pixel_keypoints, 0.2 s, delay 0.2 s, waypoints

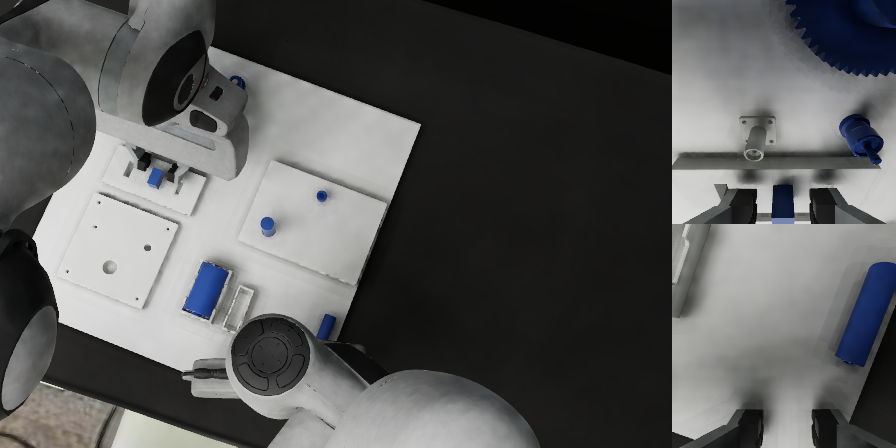R -56 186 1077, 0 26 97, 100 2 -1, 27. L -211 -68 1119, -20 66 72, 93 36 -8, 29. Camera 1109, 0 -22 -98

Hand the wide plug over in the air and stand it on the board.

R446724495429740495474742495 L331301500332420501317411499
